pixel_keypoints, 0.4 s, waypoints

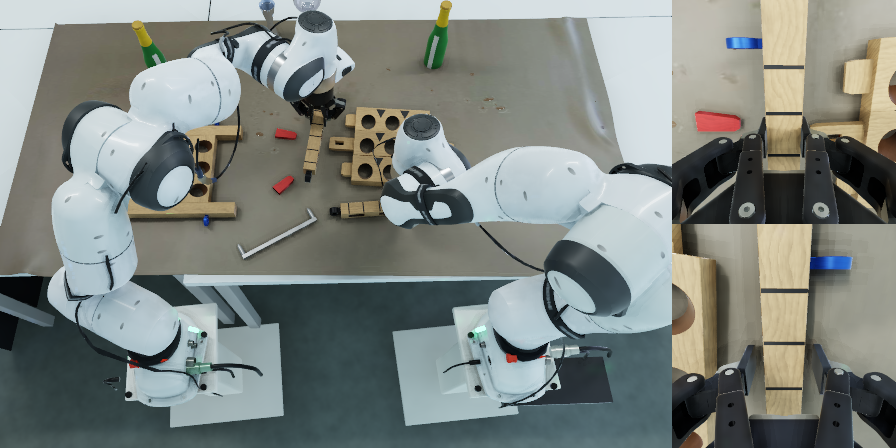R 164 -45 1258, 2 39 92, 8 92 -39, 51. L -45 -267 1307, -2 38 92, 99 13 -4, 31. Camera 1160, -2 -39 -92

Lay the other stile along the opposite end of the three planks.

R571440500564452501567494499 L484316526489358524482358524
